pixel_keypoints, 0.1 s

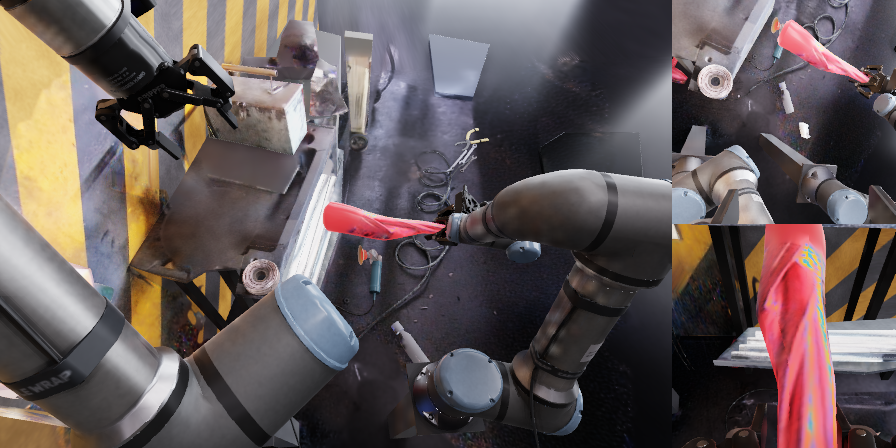R 293 23 1107, -73 25 64, 20 -81 55, 45. L -172 -112 469, 34 42 84, 90 -41 -16, 87. Camera 1850, -2 -57 -82

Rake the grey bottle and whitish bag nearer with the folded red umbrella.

R615488445577502467579492447 L299269500
